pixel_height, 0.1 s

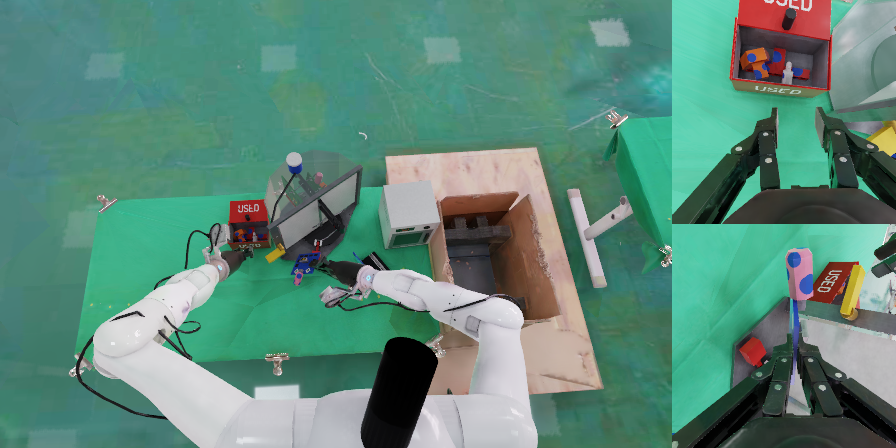R -80 1343 409, -67 65 36, -55 -76 35, 4. L -302 1331 455, 11 84 53, 97 -22 14, 36. Camera 1468, -1 93 38, 100 1 0

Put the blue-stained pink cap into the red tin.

R313263126497499499496 L247255152500503489504
